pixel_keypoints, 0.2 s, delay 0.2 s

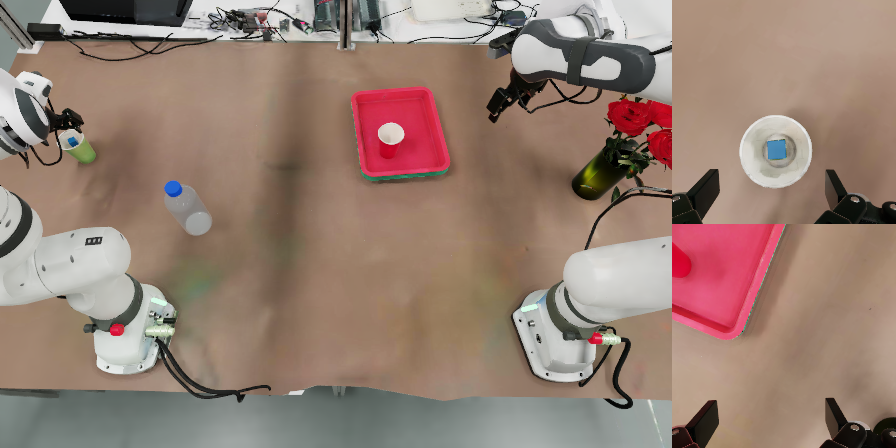R 420 -273 985, 0 43 90, 86 -46 22, 88. L -768 -247 1130, -15 13 98, 88 -43 20, 87. Camera 1034, -1 -43 -90

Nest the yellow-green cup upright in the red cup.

R690279500653347501685323499 L207344507251358507210381505
